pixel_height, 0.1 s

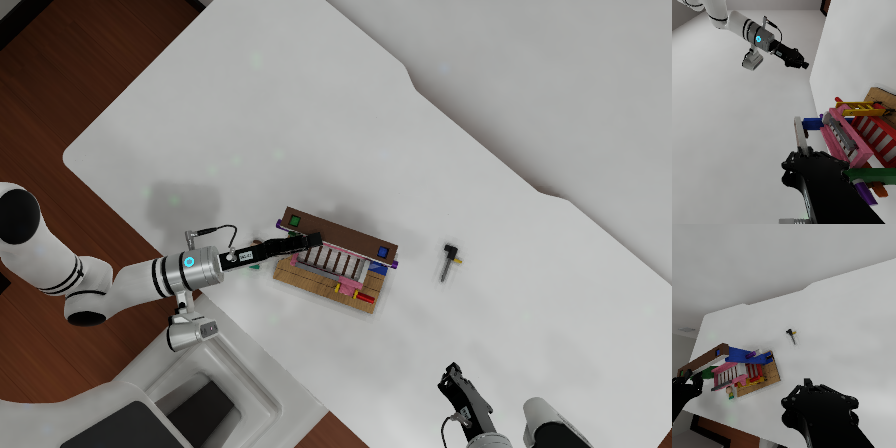R 174 679 -132, -5 87 49, 73 37 -58, 0. L -30 639 58, 97 0 25, 0 100 0, 16. Camera 843, 0 99 13, 100 0 0

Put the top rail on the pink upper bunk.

R453370165500500500500 L315240199500500500484
